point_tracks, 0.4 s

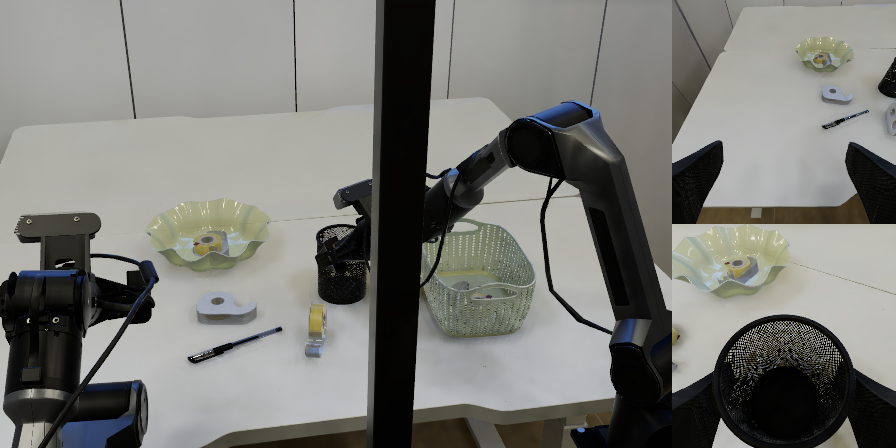R 11 42 1333, -54 23 81, 76 -30 58, 80. L -279 84 927, -15 8 99, 99 -6 16, 100. Camera 737, 0 -89 -47
0: (387.4, 234.0, 1.236)
1: (319.2, 260.3, 1.304)
2: (366.1, 240.6, 1.362)
10: (67.2, 301.0, 0.809)
11: (140.1, 295.5, 0.937)
12: (28.7, 303.3, 0.918)

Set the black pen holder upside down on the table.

0: (387.4, 209.8, 1.198)
1: (316.2, 229.5, 1.267)
2: (362.0, 223.7, 1.320)
10: (94.1, 268.6, 0.855)
11: (182.2, 231.5, 0.963)
12: (89.6, 262.3, 0.982)
